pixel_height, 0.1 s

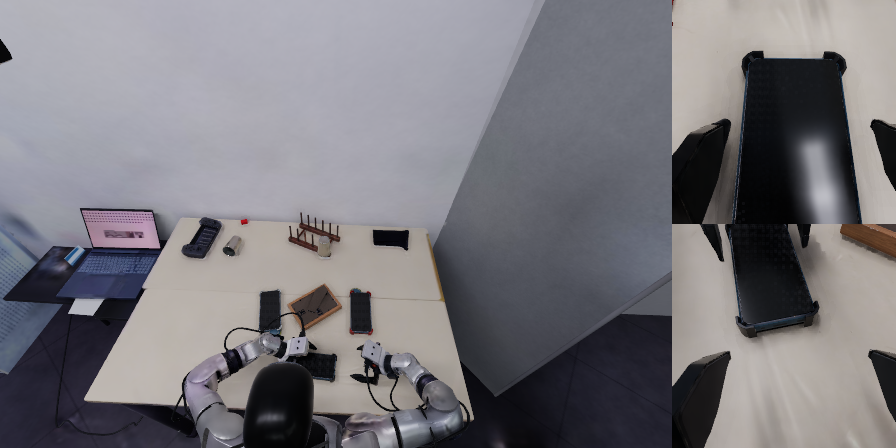R 86 955 336, -78 58 24, 30 2 95, 82. L -57 988 349, 80 60 -9, -10 -2 -100, 82. Camera 1036, 2 71 70, 100 -2 0

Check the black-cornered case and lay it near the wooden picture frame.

R357363080499501500501 L312362049500501500501
